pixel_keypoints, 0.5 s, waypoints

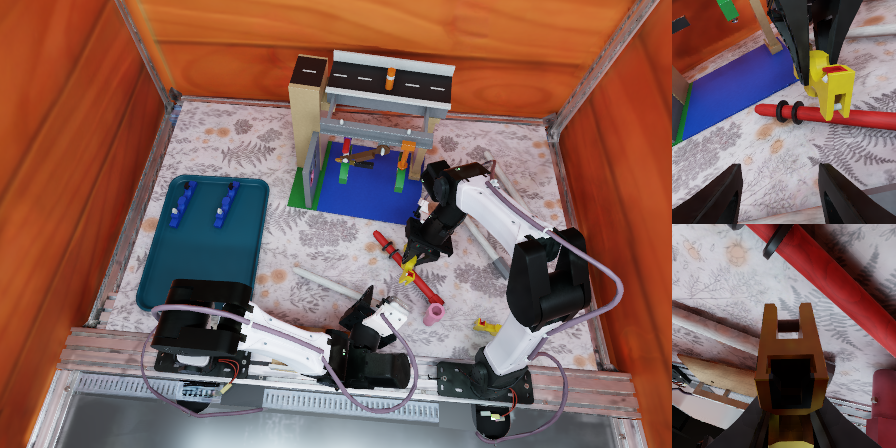R 164 82 910, -41 67 62, 91 38 19, 18. L 90 152 853, 34 -64 69, 82 56 12, 43. Camera 940, 2 -47 -88

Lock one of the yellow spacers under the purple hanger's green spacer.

R593502489554545494561552489 L527681499556620499530594494
